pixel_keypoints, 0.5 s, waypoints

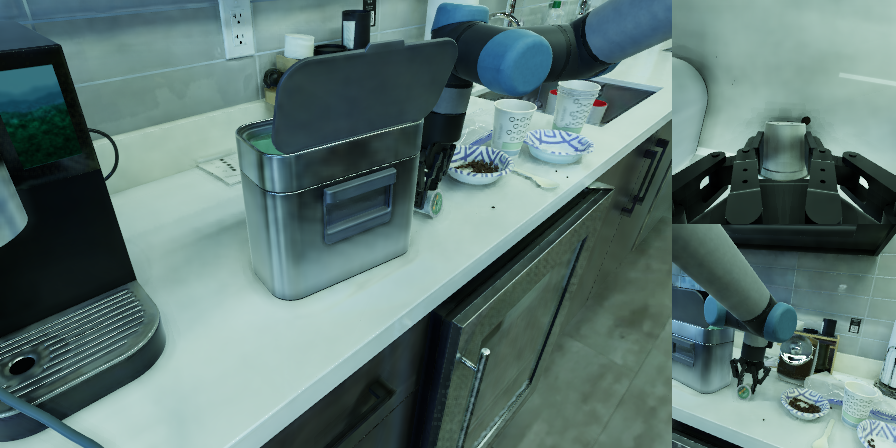R 158 -51 770, -8 86 50, 61 -36 71, 33. Camera 405, 0 -84 -54

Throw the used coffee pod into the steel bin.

R603347490586450507592444476
